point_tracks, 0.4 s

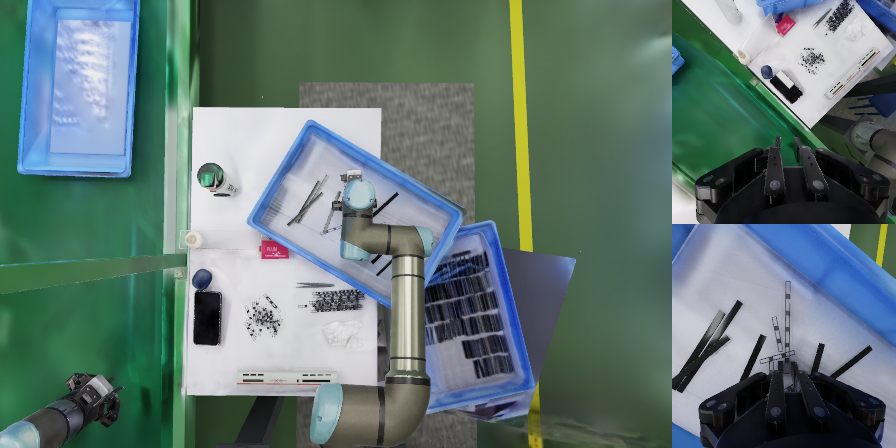R 53 -53 1294, 0 5 100, 100 -7 1, 16. L -515 375 959, -1 4 100, 69 72 -2, 23. Camera 1323, 0 -4 -100
0: (355.2, 203.3, 1.174)
1: (347.6, 207.4, 1.294)
2: (359.0, 206.6, 1.294)
10: (79.9, 408.1, 0.840)
11: (117.8, 394.1, 0.959)
12: (105.0, 380.5, 0.960)

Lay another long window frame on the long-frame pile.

0: (355.3, 203.0, 1.169)
1: (349.1, 207.1, 1.289)
2: (357.6, 206.5, 1.289)
10: (79.8, 408.1, 0.840)
11: (117.7, 394.1, 0.959)
12: (105.1, 380.5, 0.960)
